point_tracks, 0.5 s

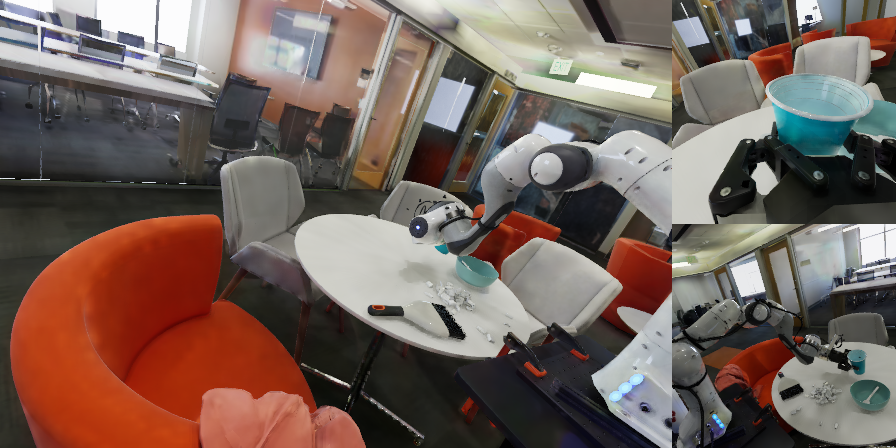R 456 56 1391, 57 12 82, 60 63 -50, 76. Camera 558, 30 -88 -37
0: (440.9, 235.4, 1.293)
1: (441.6, 230.5, 1.415)
2: (460.0, 246.2, 1.367)

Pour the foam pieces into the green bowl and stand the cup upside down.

0: (445.0, 235.2, 1.344)
1: (450.3, 225.8, 1.454)
2: (455.3, 248.4, 1.436)
